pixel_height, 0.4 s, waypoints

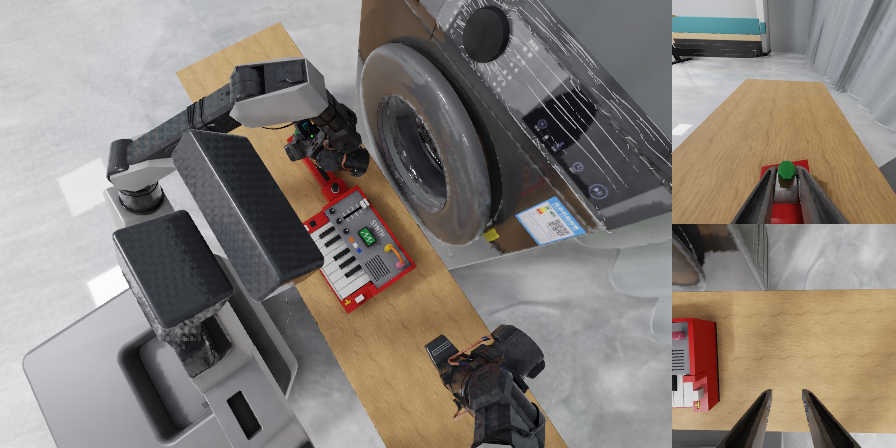R 199 673 -117, 0 100 0, 52 0 -85, 23. L -94 757 414, -42 65 63, 82 -2 57, 13. Camera 1167, 0 97 23, 100 0 0

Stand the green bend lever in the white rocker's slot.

R440364493500500500499 L299136404500500500497
